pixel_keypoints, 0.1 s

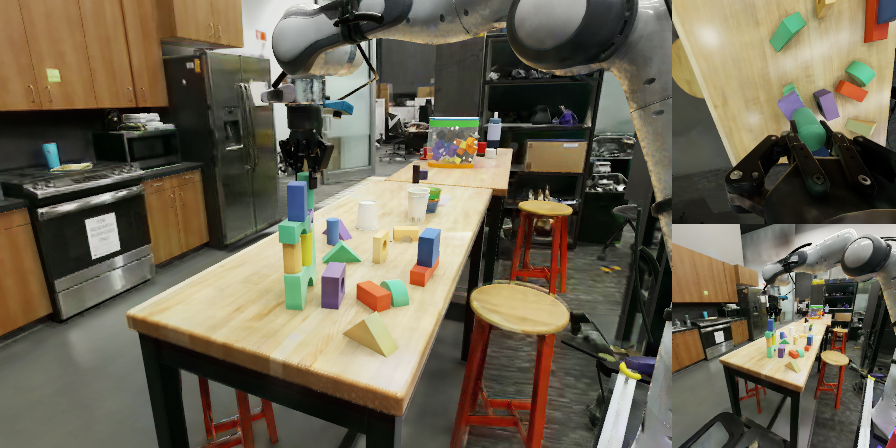R -65 -90 877, 0 95 30, 80 18 -57, 34. Camera 424, -1 -95 -30

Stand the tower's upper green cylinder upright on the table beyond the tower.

R463336505461419496468421519
